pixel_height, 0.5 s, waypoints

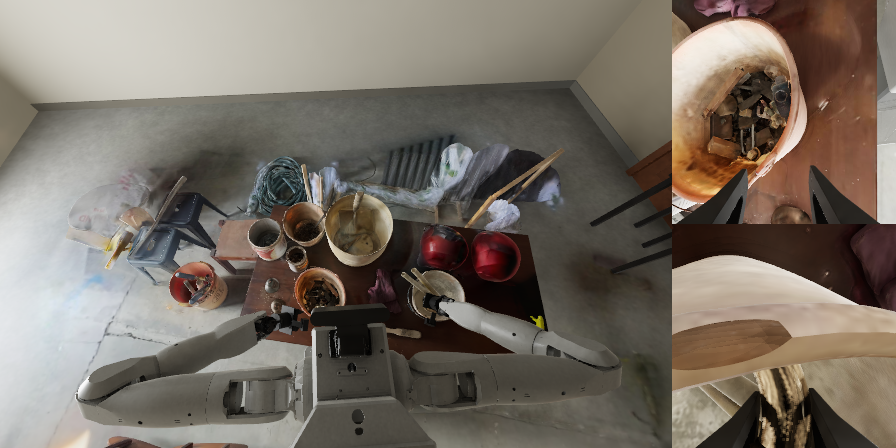R 438 1313 283, -7 94 33, -94 -17 28, 31. L -154 1182 185, 53 82 24, -11 34 -93, 40. Camera 1450, 0 88 47, 100 0 0

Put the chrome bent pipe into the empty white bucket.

R426301117501500501469 L301317268500500500501
